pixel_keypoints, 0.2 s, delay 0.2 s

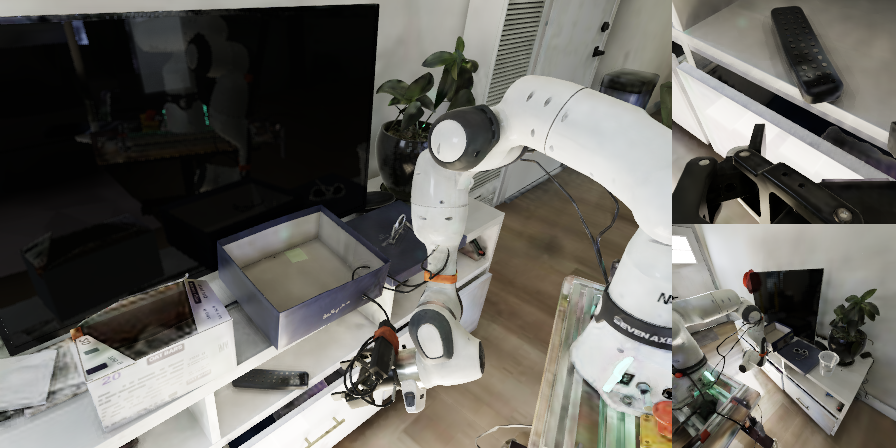R 2 370 1047, -86 28 42, 24 -51 83, 87. Camera 918, 5 -85 -53

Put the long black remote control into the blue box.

R547724505495760506506707506
